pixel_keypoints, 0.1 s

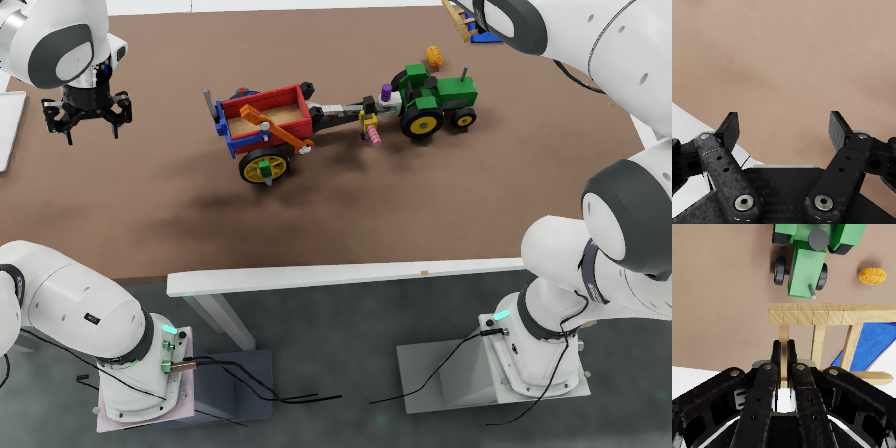R 274 -371 854, 26 31 91, -31 -87 38, 7. L -476 -169 896, -32 52 79, 83 -24 50, 78. Camera 914, 0 -44 -90

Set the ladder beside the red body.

R622144510632214510625204507 L252304500287365502229377498
